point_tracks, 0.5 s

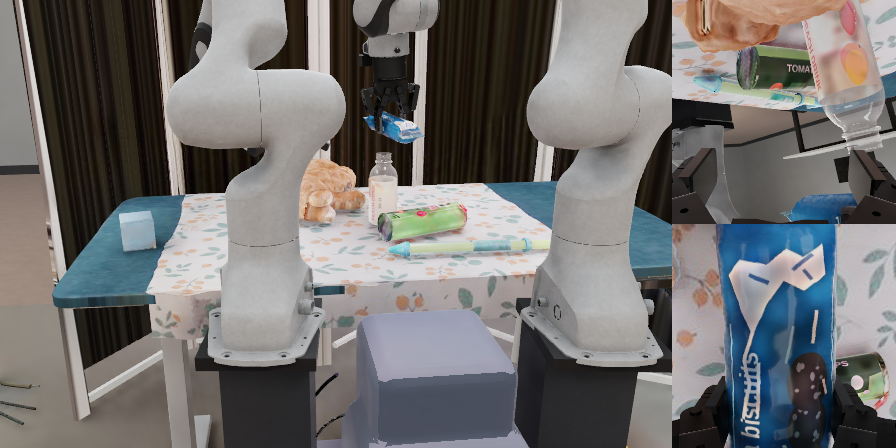R 127 -227 1419, 6 94 34, 95 -16 27, 48. L -47 -169 1451, 81 53 -25, 51 -45 73, 73. Camera 458, -1 -95 -30
0: (389.8, 71.6, 1.378)
1: (377.6, 126.8, 1.410)
2: (405.1, 123.3, 1.428)
10: (275.6, 127.1, 1.481)
11: (326.3, 145.0, 1.486)
12: (305.0, 159.3, 1.417)

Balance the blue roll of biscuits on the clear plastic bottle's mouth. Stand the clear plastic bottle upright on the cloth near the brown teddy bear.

0: (381.0, 89.5, 1.409)
1: (372.7, 143.1, 1.439)
2: (394.4, 139.8, 1.457)
10: (263.6, 128.6, 1.459)
11: (315.8, 144.7, 1.471)
12: (295.9, 161.4, 1.402)
